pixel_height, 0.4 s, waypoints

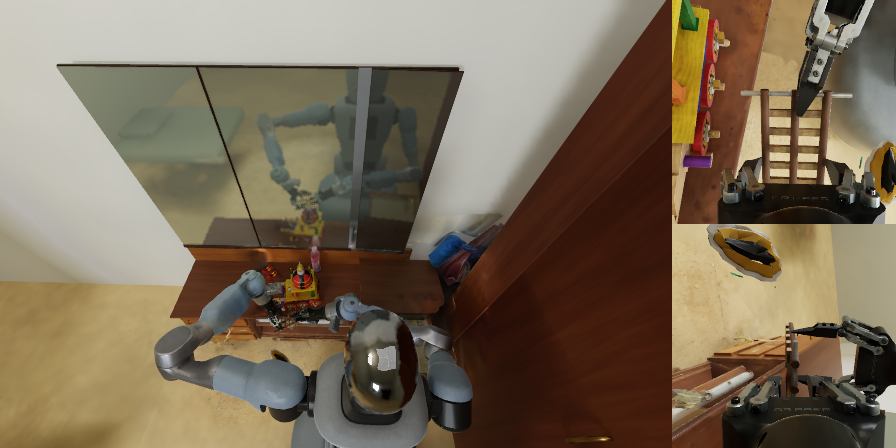R -194 1216 488, -87 49 7, -48 -87 13, 28. L -255 1241 481, 27 95 -17, 14 -21 -97, 70. Camera 1340, 0 75 66, 100 0 0

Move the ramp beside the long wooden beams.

R292318116500501500472 L282322098500500500459
